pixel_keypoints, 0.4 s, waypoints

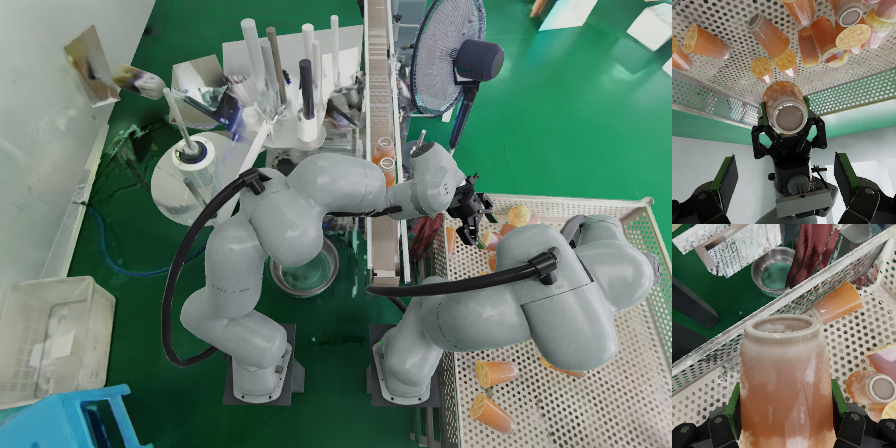R 548 138 1103, -52 10 85, 57 -70 43, 72. L 437 31 1033, 65 63 42, 54 -78 33, 87. Camera 1178, -1 -45 -89

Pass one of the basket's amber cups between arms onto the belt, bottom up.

R716550484672562492678538478 L638475508665494507652537503
